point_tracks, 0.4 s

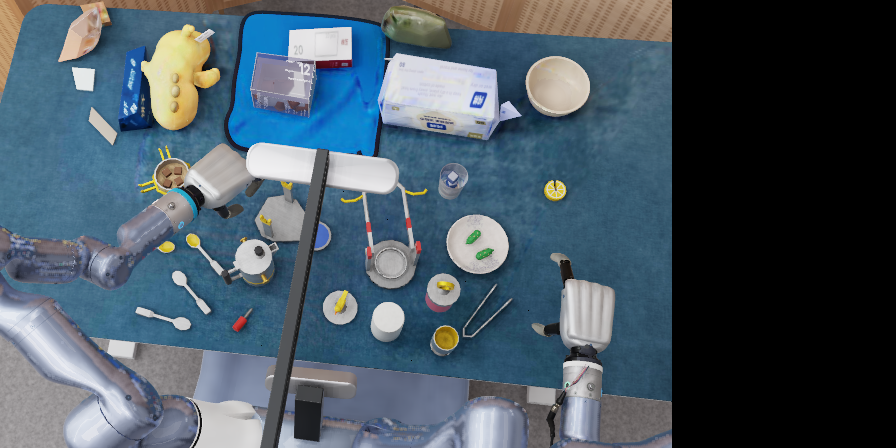R 349 115 1374, -51 -21 83, 24 -97 -10, 106, tips -21 66 139, -26 164 136, -27 82 75, -44 82 67, -61 88 57. L -155 -39 1413, 51 55 66, 60 -78 18, 20, tips 30 95 111, 58 120 133, 54 83 87, 90 89 99, 80 91 59. Camera 1505, 0 -32 -95
0: (605.1, 315.7, 1.275)
1: (538.1, 330.3, 1.381)
2: (558.0, 256.8, 1.368)
3: (-0.021, 0.066, 0.139)
4: (-0.026, 0.164, 0.136)
5: (-0.027, 0.082, 0.075)
6: (-0.044, 0.082, 0.067)
7: (-0.061, 0.088, 0.057)
10: (200.7, 158.3, 1.333)
11: (251.7, 191.8, 1.417)
12: (237.0, 210.1, 1.409)
13: (0.030, 0.095, 0.111)
14: (0.058, 0.120, 0.133)
15: (0.054, 0.083, 0.087)
16: (0.090, 0.089, 0.099)
17: (0.080, 0.091, 0.059)

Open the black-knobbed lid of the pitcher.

0: (605.1, 315.7, 1.275)
1: (538.1, 330.1, 1.381)
2: (558.0, 257.0, 1.368)
10: (204.9, 163.2, 1.351)
11: (258.6, 185.6, 1.440)
12: (247.4, 212.3, 1.424)
13: (0.031, 0.095, 0.113)
14: (0.058, 0.122, 0.133)
